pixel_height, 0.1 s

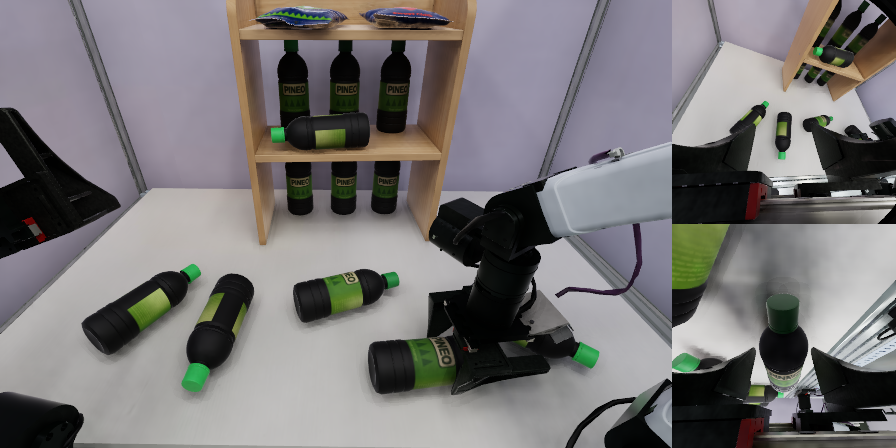R 165 423 303, -1 100 1, 13 1 -99, 87. L -274 177 298, 6 21 98, 94 -35 2, 87. Camera 459, 0 54 84, 100 -1 0

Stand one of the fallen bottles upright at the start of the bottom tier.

R447363029499500500500 L067211282
